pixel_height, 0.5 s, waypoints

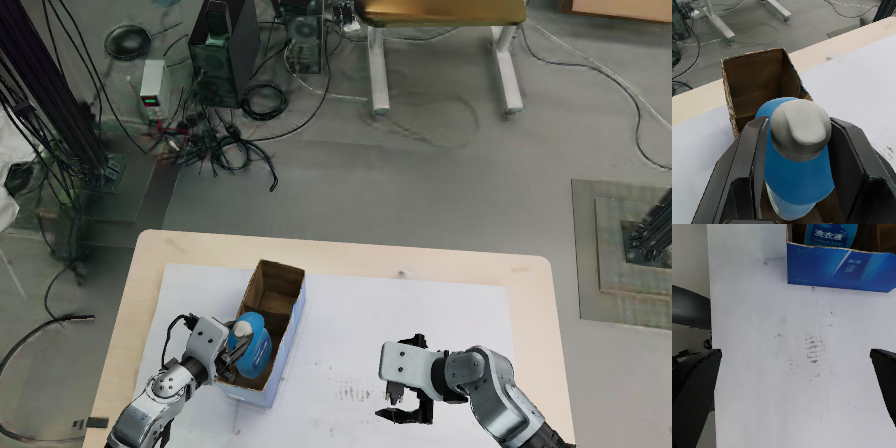R 88 804 184, -63 77 10, 18 1 98, 81. L -145 900 290, 53 45 71, 81 -3 -59, 32. Camera 1161, 2 87 49, 100 -2 0

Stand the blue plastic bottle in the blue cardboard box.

R386382357500500500501 L248344188502502501468
